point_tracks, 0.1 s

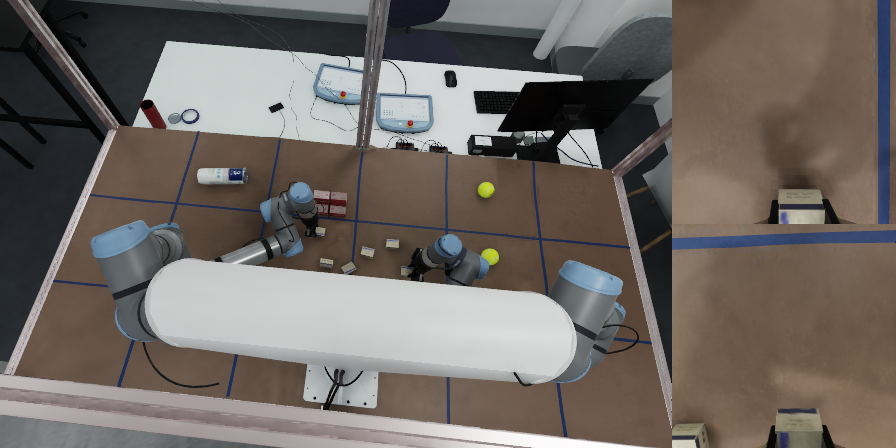R 295 187 1573, -25 40 88, -11 89 -43, 36. L -89 28 1690, 13 46 88, 18 -88 43, 36. Camera 1573, 1 -43 -90
0: (424.4, 261.9, 1.467)
1: (411.0, 264.7, 1.585)
2: (410.5, 278.2, 1.561)
10: (309.8, 217.2, 1.585)
11: (316.4, 224.8, 1.702)
12: (313.6, 236.6, 1.678)

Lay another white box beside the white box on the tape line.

0: (424.5, 261.8, 1.467)
1: (410.9, 269.0, 1.577)
2: (410.8, 273.8, 1.568)
10: (308.9, 213.0, 1.554)
11: (314.7, 224.8, 1.664)
12: (313.8, 229.1, 1.655)
